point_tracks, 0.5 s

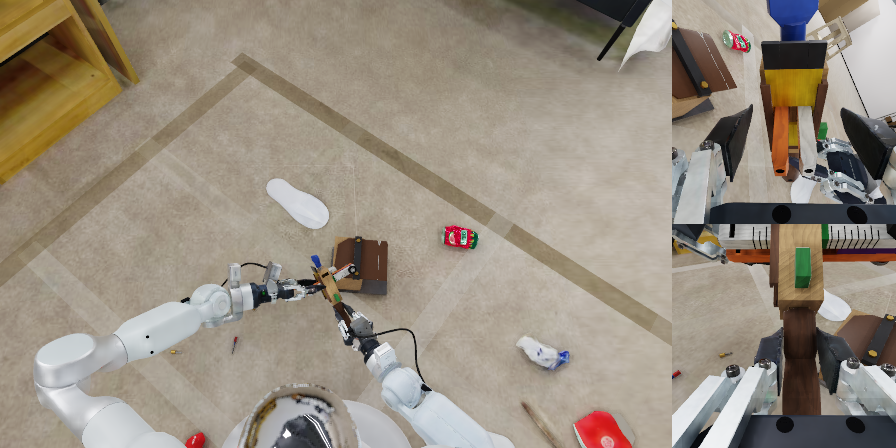R 7 233 1280, -53 -58 62, 84 -47 27, 24. L -46 167 1253, 93 -11 35, 36 10 -93, 68. Camera 1531, 2 -43 -90
0: (362.3, 337.7, 1.206)
1: (332.0, 310.4, 1.274)
2: (344.9, 302.4, 1.286)
10: (276.8, 291.4, 1.211)
11: (324.6, 288.0, 1.212)
12: (314.1, 280.9, 1.293)

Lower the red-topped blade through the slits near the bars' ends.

0: (362.3, 337.7, 1.206)
1: (335.5, 308.2, 1.277)
2: (341.5, 304.6, 1.283)
10: (255.8, 297.8, 1.199)
11: (301.9, 295.4, 1.221)
12: (296.4, 289.9, 1.266)
